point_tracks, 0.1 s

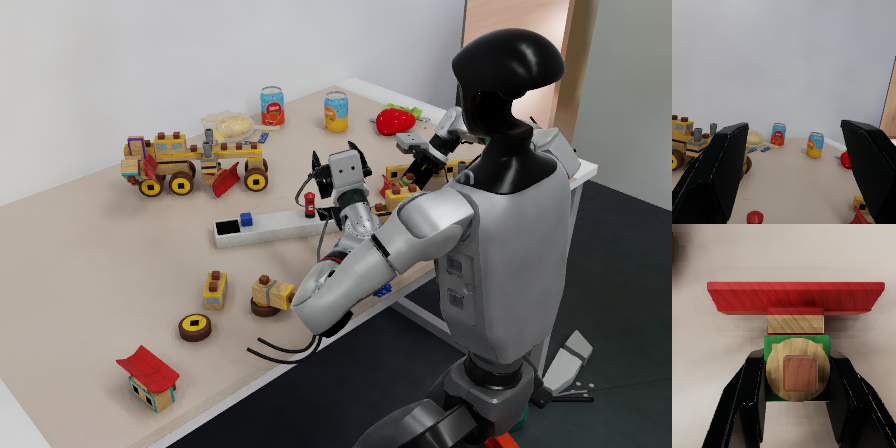R 151 -74 1464, -57 78 26, -33 -50 80, 31. L -5 -126 1192, -29 -80 52, 96 -28 10, 58. Camera 754, -1 -84 -54
0: (442.4, 142.8, 1.433)
1: (412.7, 194.5, 1.443)
2: (402.8, 183.3, 1.484)
10: (354.3, 206.1, 1.129)
11: (354.9, 144.9, 1.196)
12: (311.4, 157.0, 1.188)

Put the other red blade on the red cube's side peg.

0: (442.4, 142.9, 1.433)
1: (411.5, 193.3, 1.448)
2: (403.8, 184.5, 1.480)
10: (354.3, 206.1, 1.129)
11: (355.1, 144.9, 1.196)
12: (311.2, 157.0, 1.187)
